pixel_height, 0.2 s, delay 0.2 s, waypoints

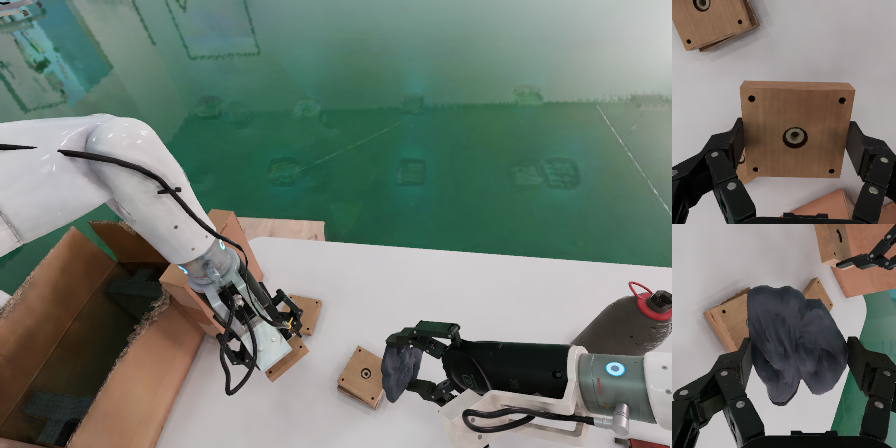R 36 543 187, -73 60 32, -30 -71 63, 73. L -171 590 233, 13 99 -7, -79 6 -61, 79. Camera 712, -9 75 66, 99 12 0

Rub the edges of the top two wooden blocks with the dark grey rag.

R433373149475513484459 L277349105505524502459
